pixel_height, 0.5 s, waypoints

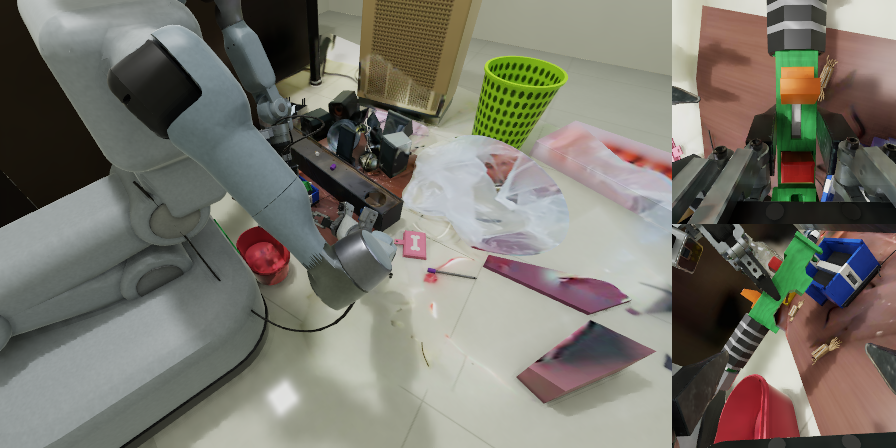R -74 764 743, -62 31 72, 67 70 27, 101. L -152 770 841, 19 86 -47, -72 44 53, 26. Camera 893, 0 74 68, 100 0 0

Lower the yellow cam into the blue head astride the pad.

R306202108519470446501 L274193105535521539474
